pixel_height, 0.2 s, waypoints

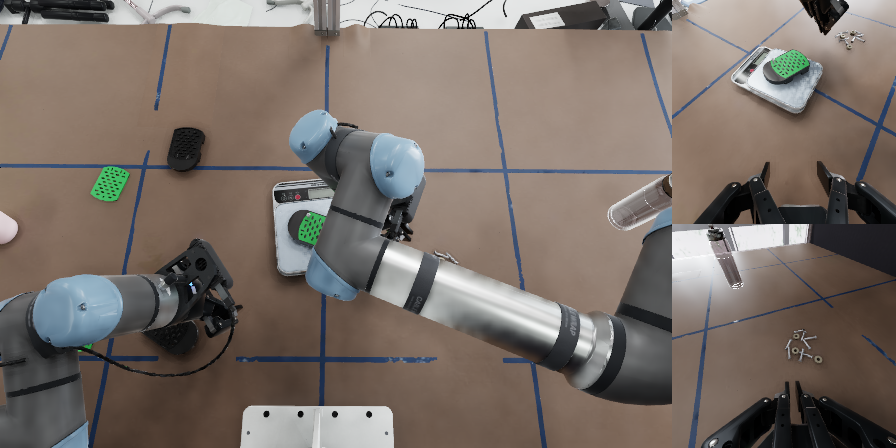R 144 736 241, 56 80 -21, -36 0 -93, 13. L -192 730 124, 30 93 22, 59 0 -81, 71. Camera 786, 1 94 33, 100 -1 0

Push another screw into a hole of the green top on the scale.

R415238044493500484501 L227293056500500500499
